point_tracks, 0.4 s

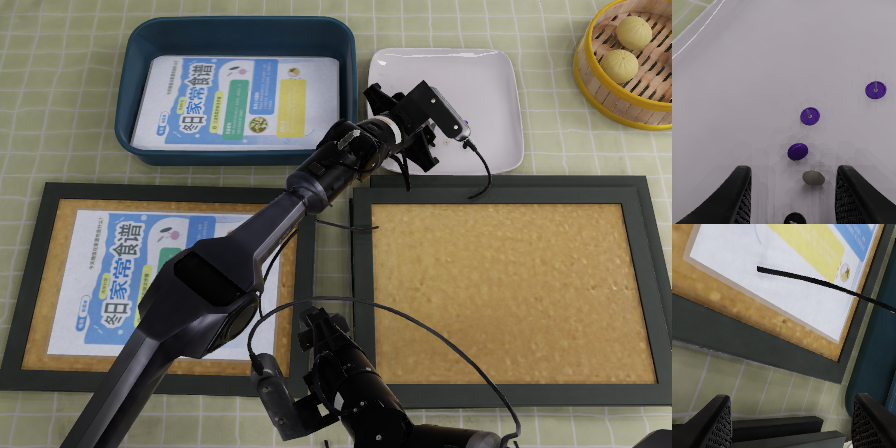R -22 133 773, -35 -33 88, -32 -83 -45, 50. L 127 -159 983, 49 -31 82, 60 80 -6, 34. Camera 866, 0 -41 -91
0: (355.7, 392.6, 0.668)
1: (327.0, 358.0, 0.789)
2: (307.2, 313.4, 0.758)
10: (386.6, 134.1, 0.885)
11: (431.2, 132.6, 0.982)
12: (409.3, 104.4, 0.985)

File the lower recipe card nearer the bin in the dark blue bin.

0: (355.6, 392.6, 0.668)
1: (327.0, 358.2, 0.789)
2: (307.1, 313.3, 0.758)
10: (384.9, 128.8, 0.874)
11: (431.0, 126.8, 0.970)
12: (407.7, 98.1, 0.973)
